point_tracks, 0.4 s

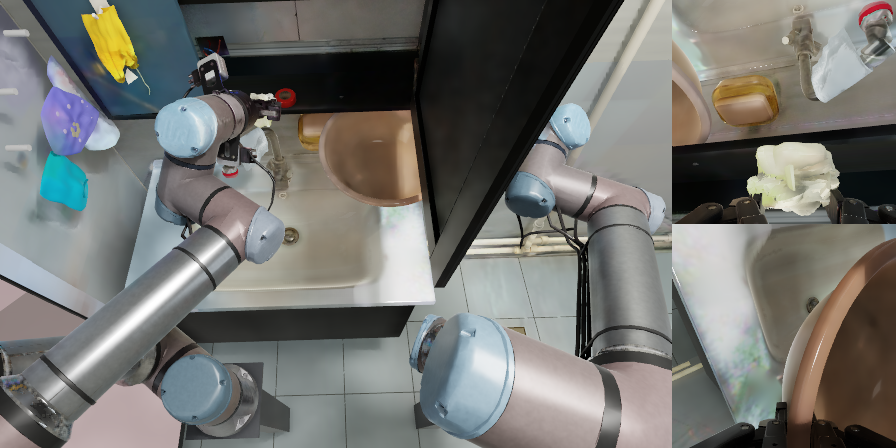R 238 -129 932, -49 10 87, -79 -48 -39, 16. L -157 -249 831, 17 -39 90, -98 -16 12, 50. Camera 1008, -2 -48 -88
0: (480.5, 155.0, 0.828)
1: (444.2, 172.1, 0.939)
2: (433.6, 163.9, 0.925)
10: (236.6, 111.6, 0.722)
11: (243.4, 101.2, 0.835)
12: (275.9, 105.4, 0.826)

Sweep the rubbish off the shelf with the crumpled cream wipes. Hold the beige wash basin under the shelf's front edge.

0: (480.4, 155.0, 0.828)
1: (441.8, 170.3, 0.936)
2: (435.9, 165.7, 0.928)
10: (293.0, 77.5, 0.783)
11: (312.1, 72.7, 0.889)
12: (324.2, 76.8, 0.883)
